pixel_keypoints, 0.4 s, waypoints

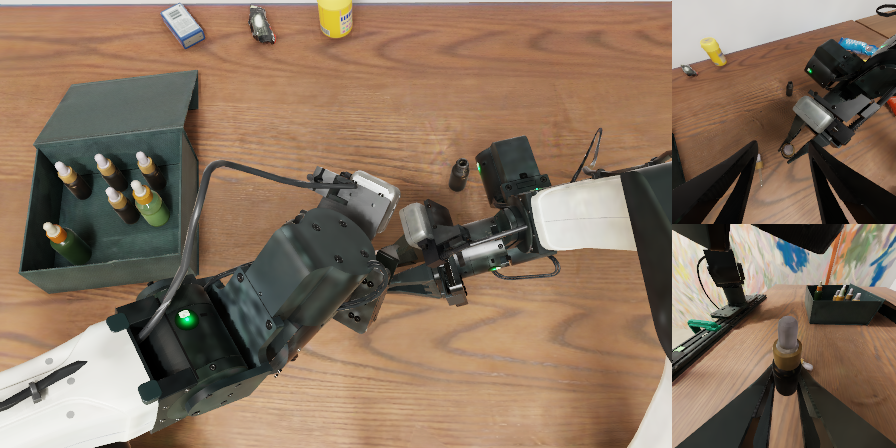R 48 58 663, -94 28 19, -17 -88 45, 22. L 29 17 573, 46 -34 82, 85 44 -29, 52. Camera 711, -5 -44 -90

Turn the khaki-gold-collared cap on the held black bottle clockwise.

R646535500545594504539560496 L488603604566567594524523586
